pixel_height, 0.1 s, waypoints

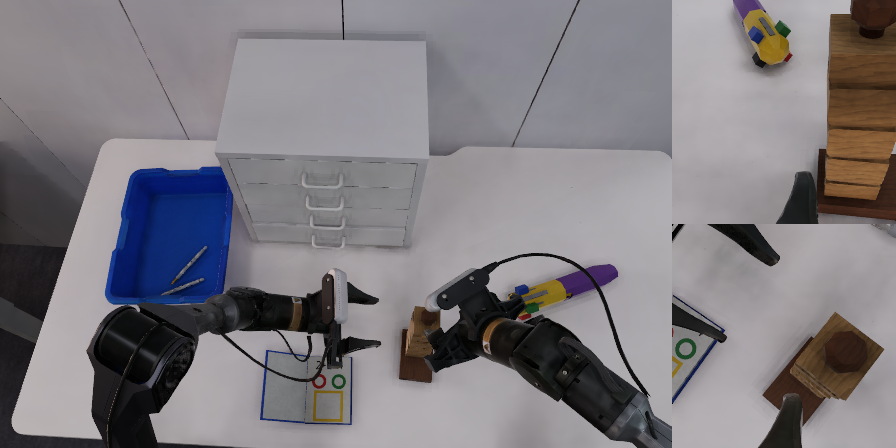R 147 759 221, -30 86 41, 84 2 55, 69. L 29 861 254, 91 42 3, 2 1 -100, 70. Camera 1014, -3 89 46, 100 4 0

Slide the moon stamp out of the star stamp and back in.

R454320241503468495501 L377322148501506500501
